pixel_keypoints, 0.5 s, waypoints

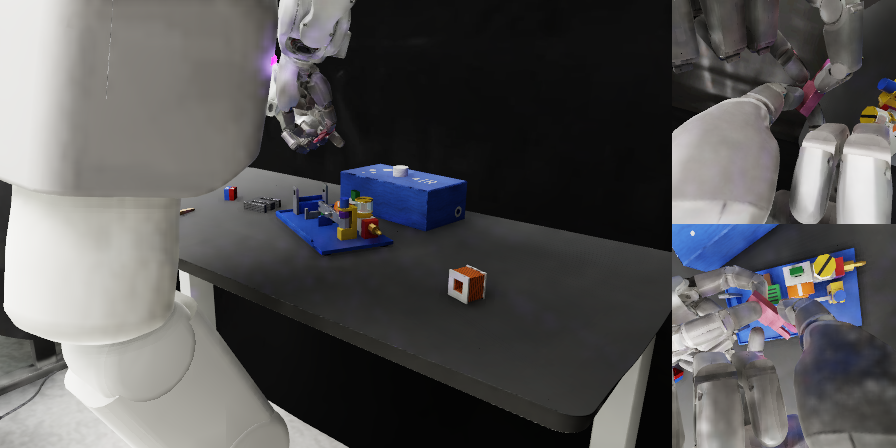R -27 -176 1052, 54 61 58, 78 -9 -63, 27, tips -42 -81 195, -38 -114 195, -19 -80 97, 0 -82 92, 20 -87 81. L -11 -177 1066, 29 25 -93, 41 84 35, 8, tips -38 92 190, -37 106 191, -17 78 100, 1 80 93, 21 82 84. Camera 347, 0 -95 -30

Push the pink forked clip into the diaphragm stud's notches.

R434260475464339479485330475m500500500l500500500 L479353500496368499492354501r500500500
